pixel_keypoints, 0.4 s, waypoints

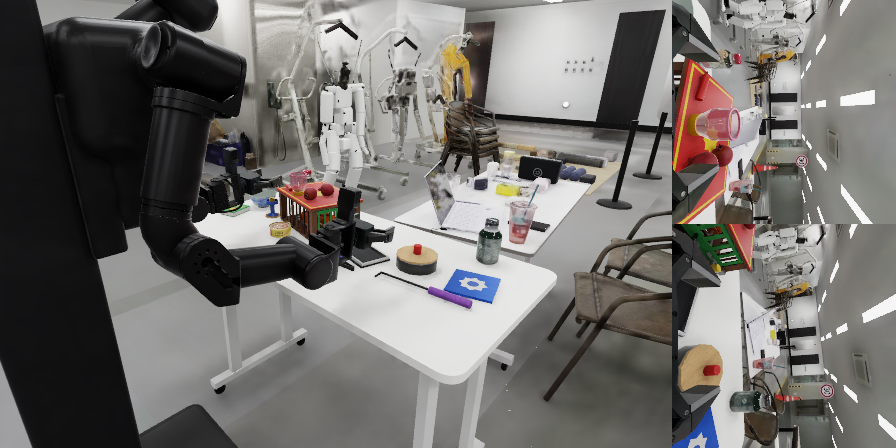R 111 -3 1084, 62 -25 75, 78 31 -54, 105. L -206 -166 1364, 71 -36 61, 70 28 -66, 107. Camera 542, 0 -93 -36

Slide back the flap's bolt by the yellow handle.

R515504540518488538553502558
